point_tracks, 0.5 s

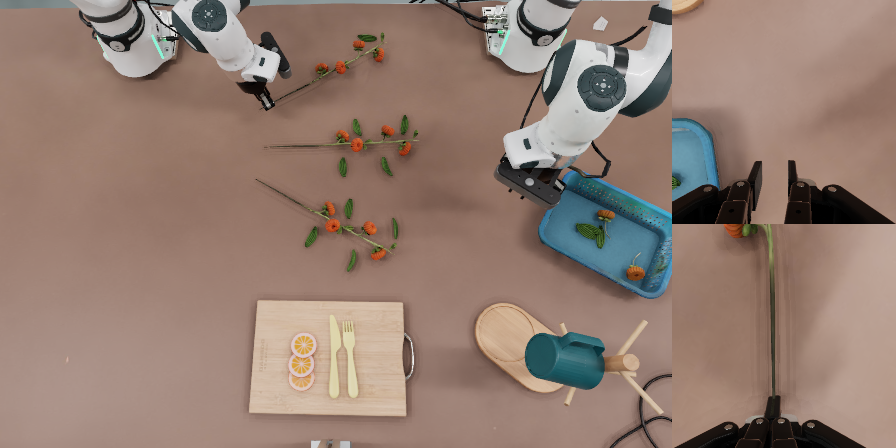R -176 -318 1227, 19 24 95, 47 83 -30, 1. L 394 -73 999, 3 36 93, -80 -56 23, 25. Camera 1059, -2 -34 -94
0: (252.8, 79.5, 1.113)
1: (267.6, 100.7, 1.231)
2: (271.1, 106.8, 1.224)
10: (540.8, 163.2, 0.887)
11: (509.9, 184.3, 1.004)
12: (528.7, 195.6, 0.993)

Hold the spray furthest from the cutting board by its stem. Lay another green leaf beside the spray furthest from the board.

0: (252.9, 79.5, 1.113)
1: (267.8, 100.9, 1.230)
2: (271.0, 106.6, 1.224)
10: (631.5, 175.9, 0.870)
11: (588.3, 197.3, 0.986)
12: (610.4, 203.7, 0.980)
